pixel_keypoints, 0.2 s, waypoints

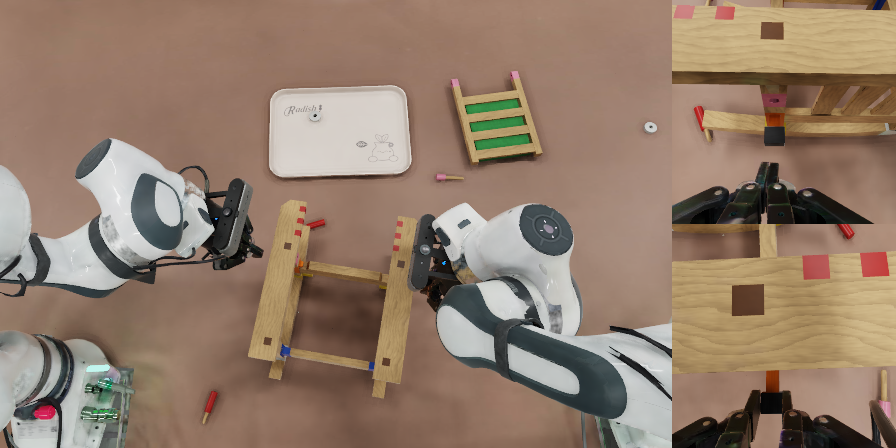R 170 108 955, -23 29 93, 19 -92 34, 19. L -151 53 975, 51 41 76, -18 91 -37, 0. Camera 1034, -2 -35 -94

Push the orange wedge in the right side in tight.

R623568500593597504594582497 L378510508419553510422538510
